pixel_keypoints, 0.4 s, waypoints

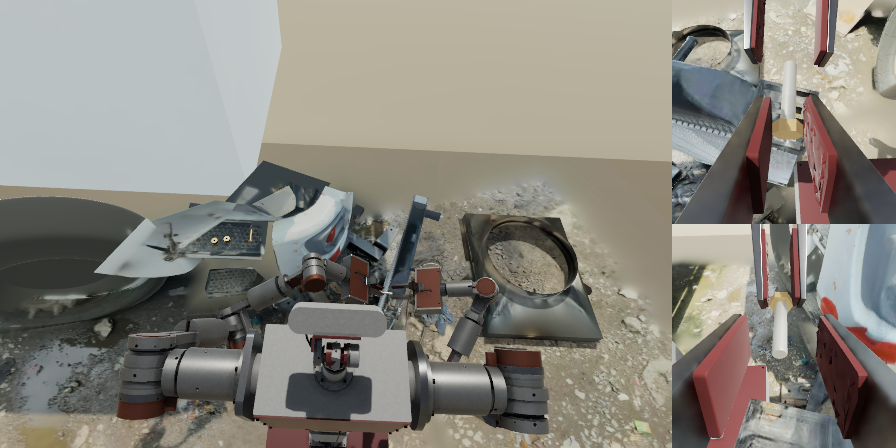R 206 238 1268, -91 12 39, 12 -83 55, 31. L 152 234 1272, 76 40 51, -6 83 -55, 15. Camera 1361, 3 -54 -84

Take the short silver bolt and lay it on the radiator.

R590600504555610506556594502 L518583499543603502543596495
